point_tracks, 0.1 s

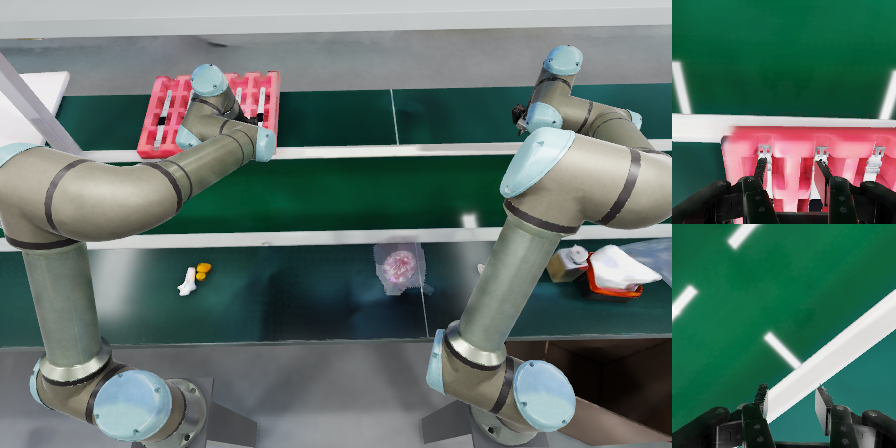R 568 -260 1194, 18 34 92, -73 -58 36, 45. L -286 -268 1215, 0 18 98, -100 4 0, 45. Camera 1026, -1 -51 -86
0: (540.4, 111.5, 1.083)
1: (538.8, 141.3, 1.182)
2: (518.9, 130.2, 1.205)
10: (230.4, 117.2, 1.097)
11: (229.9, 135.0, 1.215)
12: (251.7, 134.2, 1.215)

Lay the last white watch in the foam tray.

done
